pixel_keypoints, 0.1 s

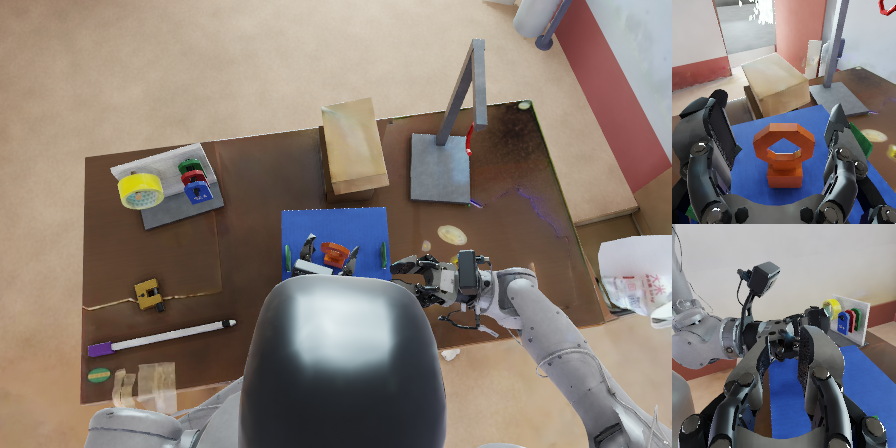R 105 90 937, -96 -20 -19, 10 -89 44, 24. L -3 39 1015, 27 -91 31, 96 26 -7, 77. Camera 1224, 1 -35 -93

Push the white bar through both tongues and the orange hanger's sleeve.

R619593500558594499559556501 L471588475517513479467490484
